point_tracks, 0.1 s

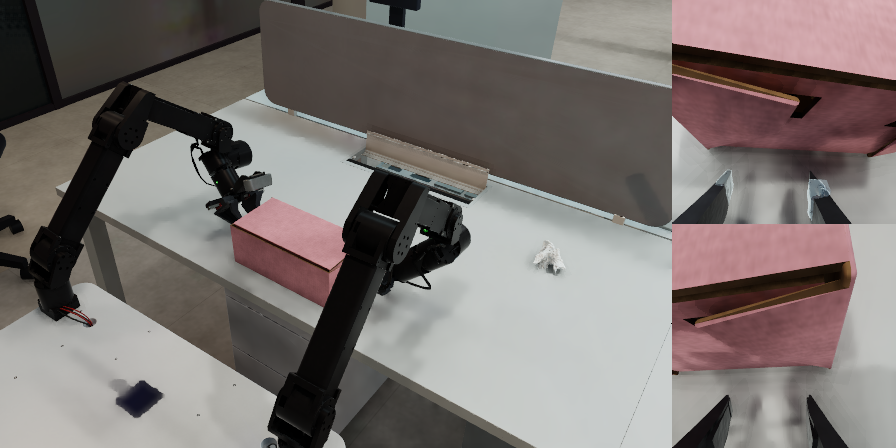R 66 116 1233, -67 35 65, 59 -28 76, 43. L -190 5 1389, 50 86 -8, -59 27 -76, 44. Camera 833, 0 -82 -57
0: (414.2, 263.1, 1.155)
1: (360.3, 287.1, 1.209)
2: (377.4, 276.2, 1.257)
10: (226.4, 180.8, 1.398)
11: (242.1, 230.1, 1.364)
12: (261.6, 222.5, 1.413)

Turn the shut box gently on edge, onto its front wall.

0: (408.6, 263.7, 1.164)
1: (354.7, 287.0, 1.217)
2: (372.3, 276.3, 1.266)
10: (229.7, 184.9, 1.397)
11: (246.0, 234.0, 1.362)
12: (265.5, 226.1, 1.411)
